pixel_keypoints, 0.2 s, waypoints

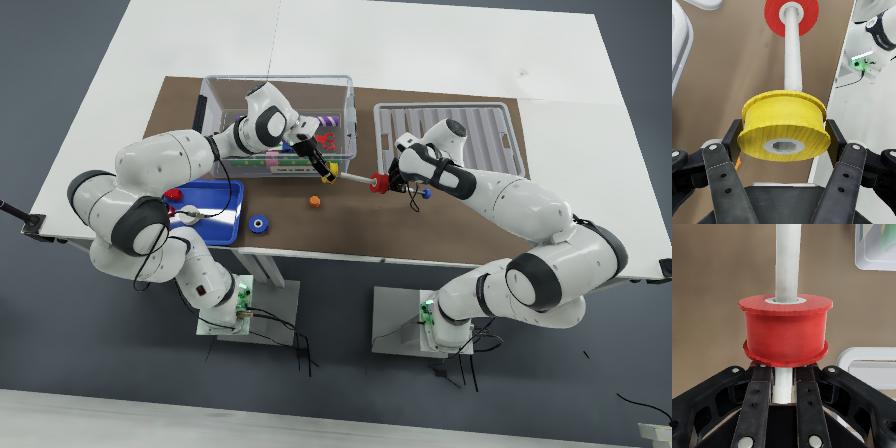R 179 -134 1188, -41 36 84, -4 -92 38, 16. L -22 -167 1112, 55 56 62, 23 61 -76, 70. Camera 1171, 1 -39 -92

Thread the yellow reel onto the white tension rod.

R571417500552447502550439497 L470384490495428503491416477
